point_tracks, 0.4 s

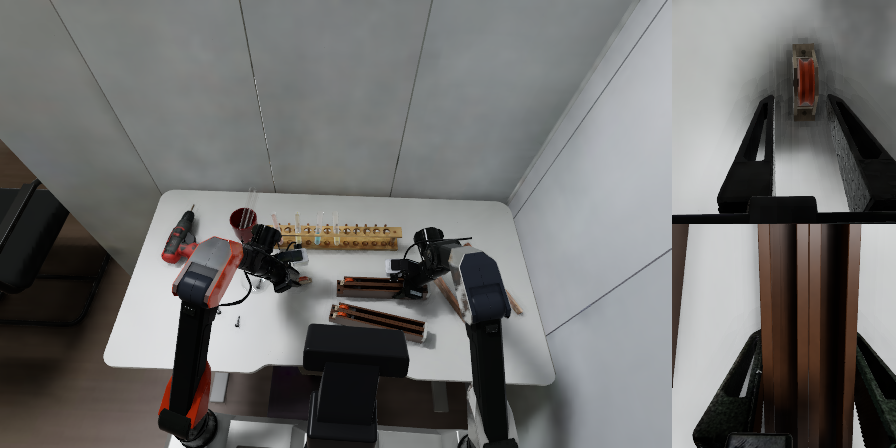R 170 184 1101, -51 46 72, 3 -83 56, 42. L -113 160 1119, 55 35 76, 22 82 -53, 31. Camera 1042, 1 -56 -83
0: (423.9, 272.7, 1.014)
1: (396.0, 298.4, 1.083)
2: (394.9, 278.5, 1.118)
10: (268.9, 268.3, 1.027)
11: (298.5, 286.9, 1.105)
12: (295.7, 271.3, 1.132)

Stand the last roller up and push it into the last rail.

0: (423.9, 272.6, 1.014)
1: (395.6, 291.5, 1.095)
2: (395.3, 285.1, 1.106)
10: (268.9, 269.1, 1.031)
11: (298.5, 287.6, 1.109)
12: (295.7, 272.2, 1.136)
